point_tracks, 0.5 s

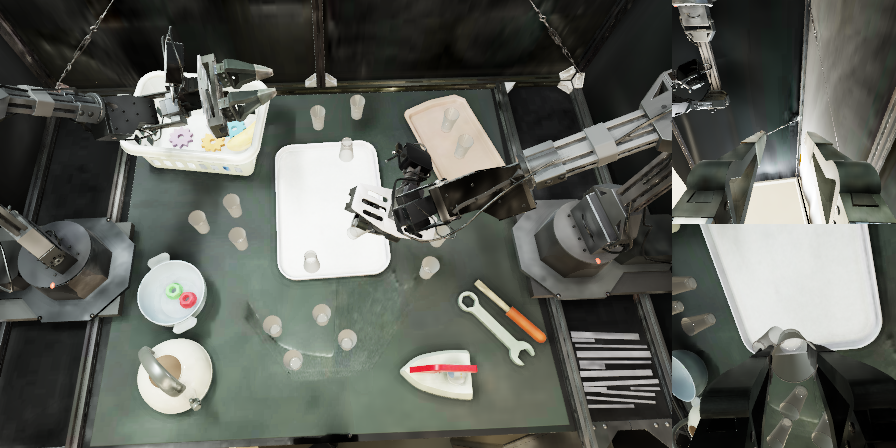R 48 3 775, -42 13 90, 87 35 35, 31. L -114 -236 750, 97 -23 -9, -18 -90 40, 46. Camera 842, 0 -41 -91
0: (402.0, 215.7, 0.667)
1: (351.1, 220.3, 0.766)
2: (376.2, 230.8, 0.784)
10: (200.2, 101.4, 0.761)
11: (265.4, 68.1, 0.763)
12: (270.1, 98.8, 0.737)

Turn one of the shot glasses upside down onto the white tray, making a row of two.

0: (405.3, 170.1, 0.674)
1: (346.5, 182.8, 0.760)
2: (367.4, 192.2, 0.783)
10: (200.2, 101.5, 0.761)
11: (265.5, 68.1, 0.763)
12: (270.2, 98.6, 0.737)
